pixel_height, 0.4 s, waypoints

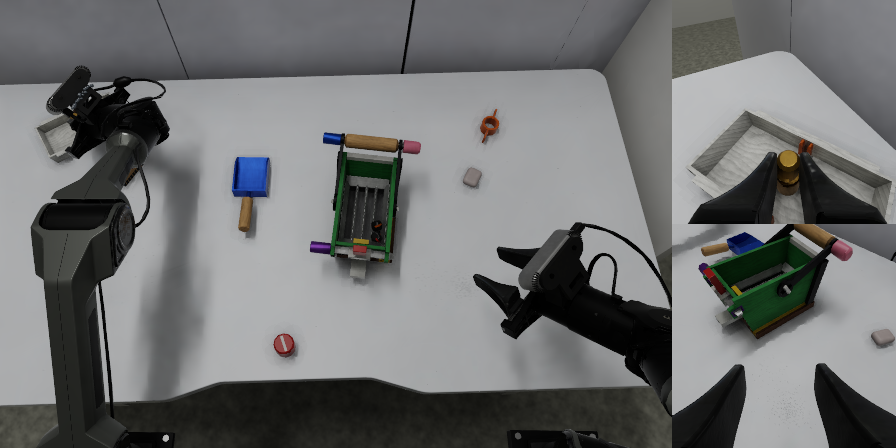R 211 701 239, -63 52 57, 68 0 74, 46. L -463 809 556, -76 50 41, 46 -2 89, 16. Camera 853, -1 92 40, 100 1 0

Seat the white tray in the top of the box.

R495268152500500500501 L051070177495507498484
